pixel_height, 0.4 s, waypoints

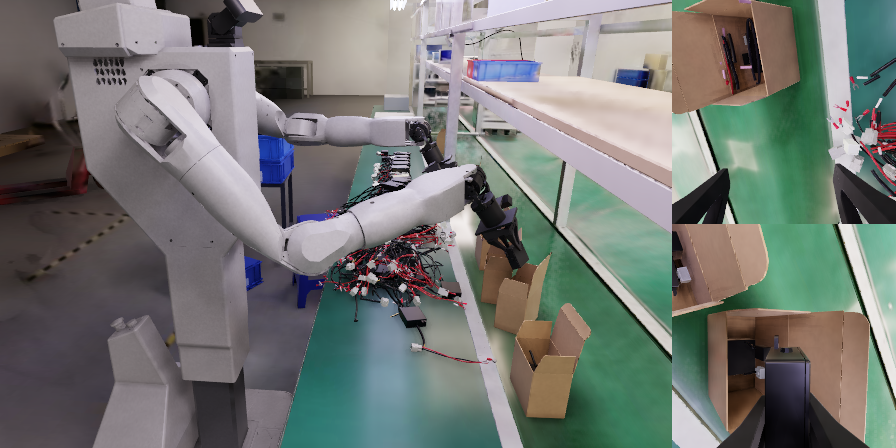R 450 486 1155, 59 80 -2, 68 -52 -52, 23. L 379 451 1600, 49 86 -17, -82 51 26, 64. Base. Head 0 54. Camera 685, 0 34 94, 100 0 0

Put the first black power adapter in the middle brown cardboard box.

R515252191500501501477 L449187234500500500502 B500500500
